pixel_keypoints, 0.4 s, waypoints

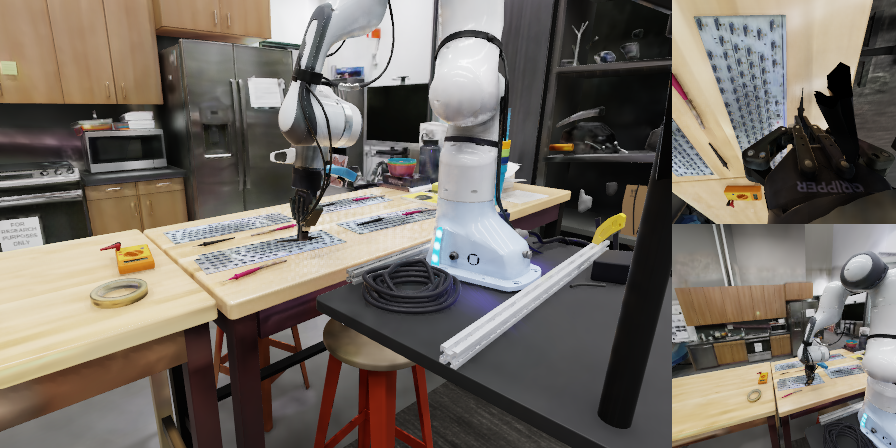R -80 27 964, -10 97 22, 52 24 -82, 10. Camera 358, -1 -96 -29

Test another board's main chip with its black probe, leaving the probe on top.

R471436520459508490465510503
